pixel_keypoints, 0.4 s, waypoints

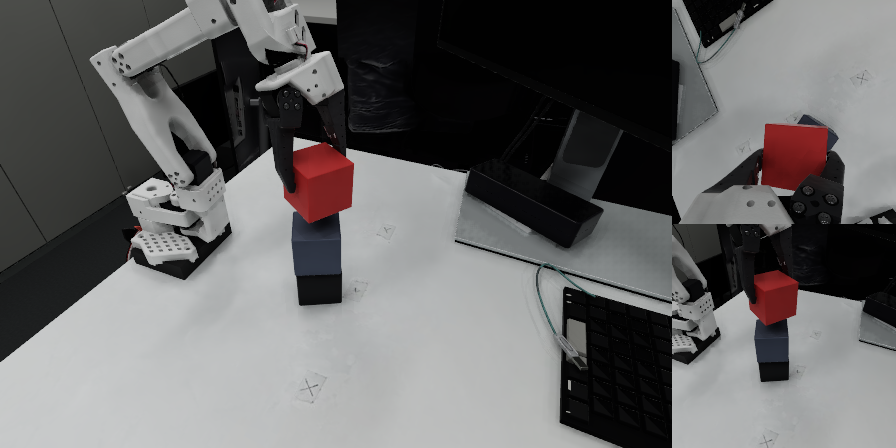R -11 -58 376, 39 79 47, -77 56 -31, 50. Camera 353, -1 -78 -62

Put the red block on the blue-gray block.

R424229497509397487458444499
